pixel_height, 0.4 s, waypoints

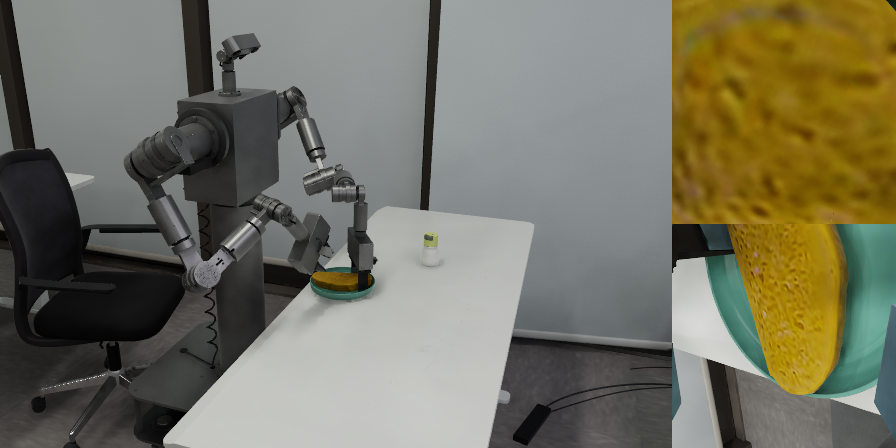R -35 746 1738, 36 71 61, -35 70 -62, 52. L 73 851 1823, -1 100 0, 21 0 -98, 77. Camera 877, 0 34 94, 100 0 0

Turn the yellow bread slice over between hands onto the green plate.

R318248172545501476504 L359281023500500500487
